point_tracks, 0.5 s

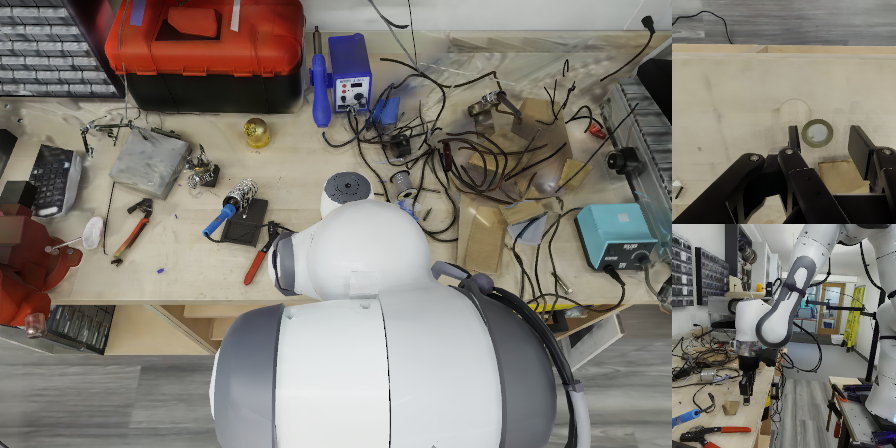R 22 103 961, 1 47 88, -100 0 1, 41. Camera 936, 0 -45 -89
0: (346.8, 248.2, 0.855)
1: (359.9, 270.9, 0.961)
2: (332.4, 271.0, 0.961)

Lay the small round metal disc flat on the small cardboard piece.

0: (347.5, 247.8, 0.861)
1: (359.8, 269.8, 0.968)
2: (332.6, 269.9, 0.968)
